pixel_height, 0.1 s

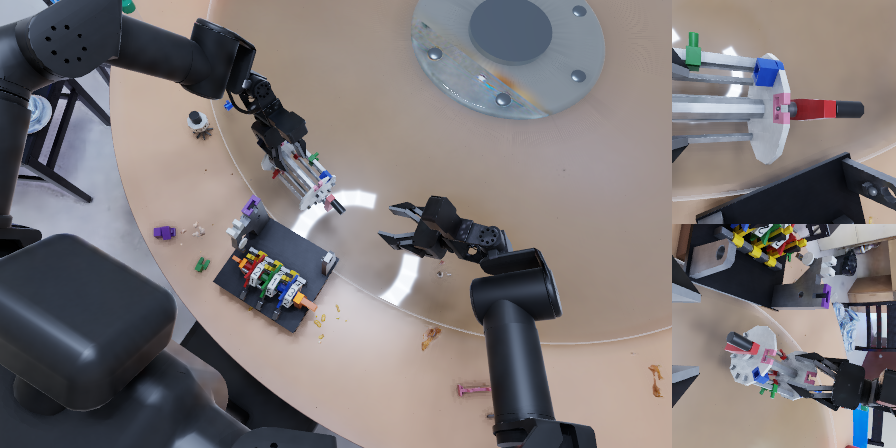R 110 788 252, -74 55 38, 42 -6 91, 49. L -103 864 433, 29 90 -32, -74 0 -67, 44. Camera 1010, 0 95 30, 100 0 0

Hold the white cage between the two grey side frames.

R390222213499505504501 L292159146500500500501
